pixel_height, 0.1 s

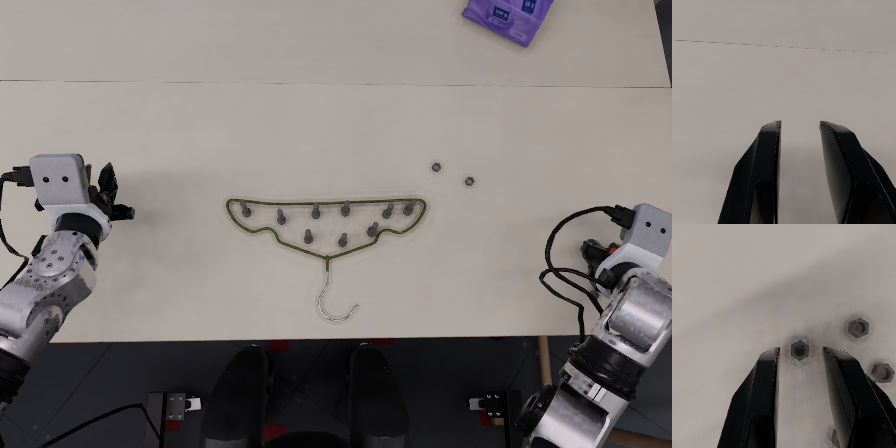R 405 678 145, 21 82 54, 93 1 -37, 24. L -279 626 231, -9 48 87, 100 0 10, 22. Camera 719, 5 97 25, 100 -5 0

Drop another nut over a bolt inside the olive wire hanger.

R598249041500500500501 L098170094500500500501
